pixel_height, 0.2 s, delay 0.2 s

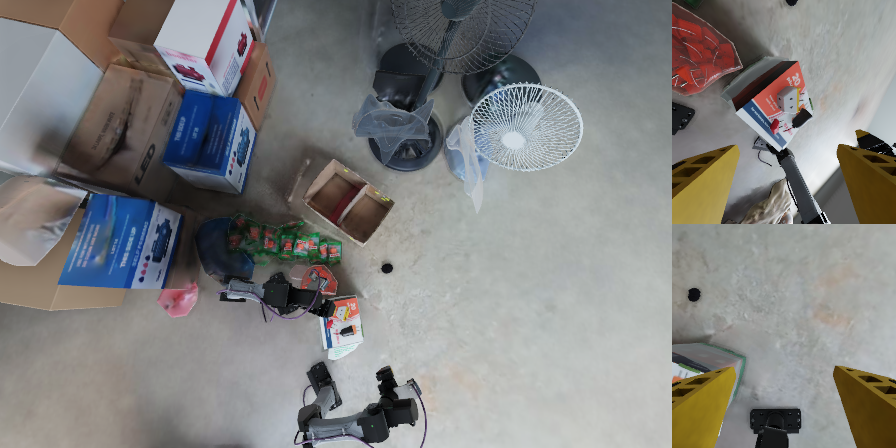R 220 1145 -320, 43 88 21, 45 0 -89, 93. L -53 1131 -48, 53 82 -22, 78 -57 -25, 92. Camera 1452, 0 97 23, 100 0 0

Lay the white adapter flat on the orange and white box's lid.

R397384308 L322306320500501501501
